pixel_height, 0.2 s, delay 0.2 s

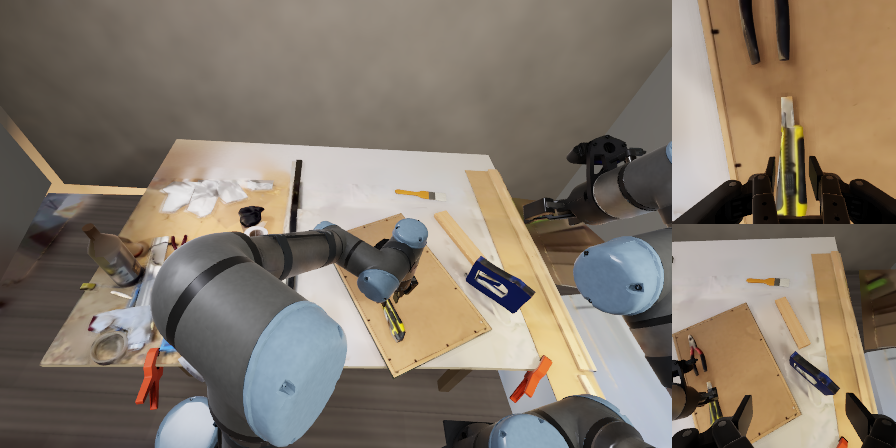R 446 470 437, 3 88 48, 100 -1 -5, 88. L 178 836 444, 0 100 0, 95 0 30, 37. Camera 899, 2 75 66, 100 -3 0

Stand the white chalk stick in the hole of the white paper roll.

L337279084520464517499
